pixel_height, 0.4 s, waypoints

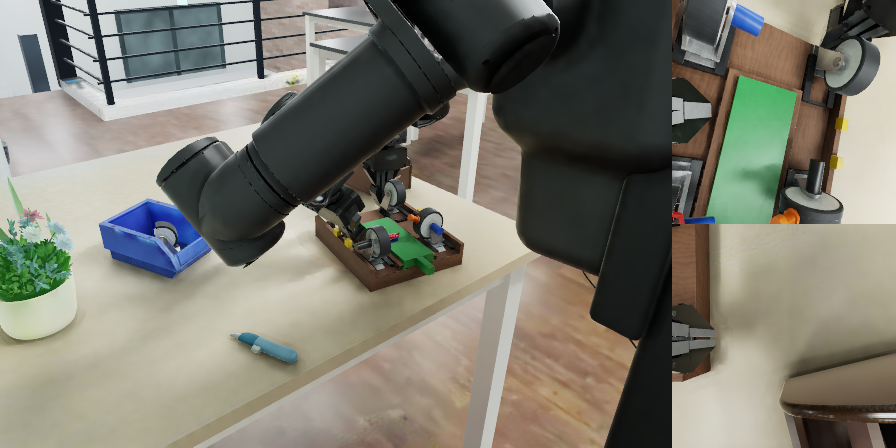R 97 506 1060, 0 100 -1, 89 1 45, 3. L 37 506 896, 37 86 34, 67 1 -74, 0. Camera 551, 0 47 88, 100 0 0

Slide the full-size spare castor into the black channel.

R385201044500500500499 L356239041499499500500
